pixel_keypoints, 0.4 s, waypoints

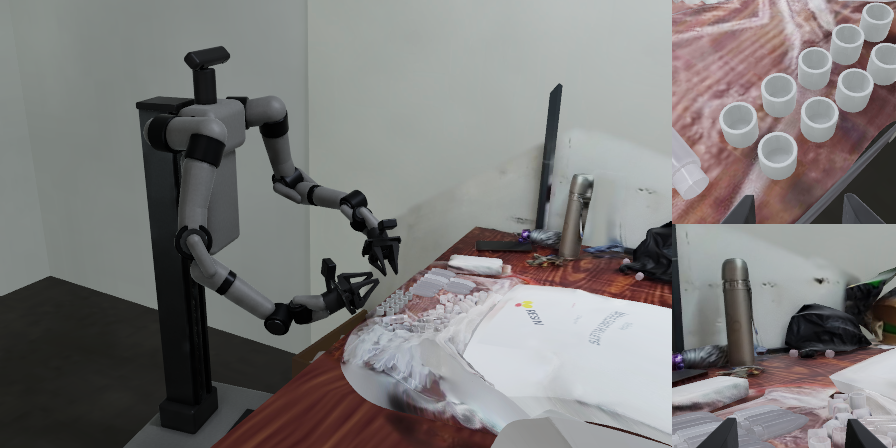R 89 138 1751, 87 -46 18, 37 37 -85, 35. L 145 126 1883, 25 76 -60, -96 9 -27, 29. Camera 821, 0 -94 -34

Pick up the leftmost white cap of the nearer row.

R496618504532573504542589500 L543546489553599489567595490
